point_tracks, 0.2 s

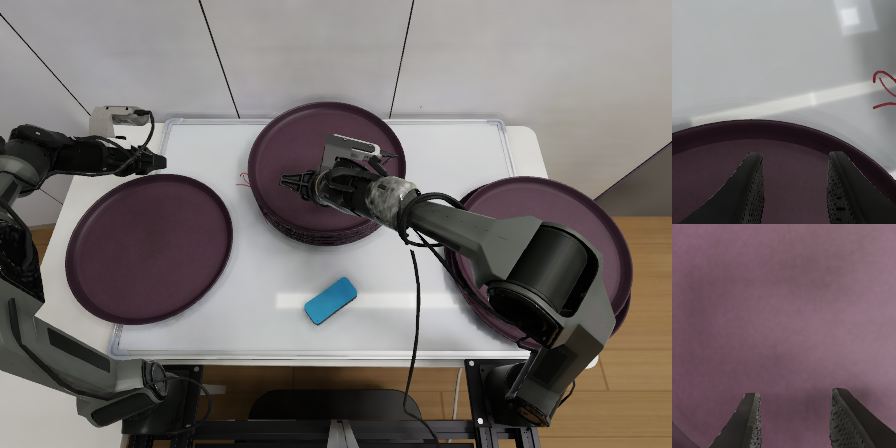R -31 -69 709, -20 -7 98, 96 18 21, 29. L -372 -128 739, 34 -9 94, 94 10 -33, 26. Camera 761, 0 -42 -91
0: (331.7, 187.3, 0.592)
1: (308.0, 186.3, 0.704)
2: (332.0, 191.3, 0.715)
10: (98.6, 156.3, 0.627)
11: (163.2, 162.0, 0.732)
12: (146.0, 161.0, 0.747)

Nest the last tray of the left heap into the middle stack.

0: (289.3, 206.3, 0.583)
1: (270.0, 197.7, 0.692)
2: (295.2, 202.8, 0.704)
10: (55.0, 174.6, 0.609)
11: (125.3, 178.6, 0.718)
12: (107.0, 176.3, 0.730)
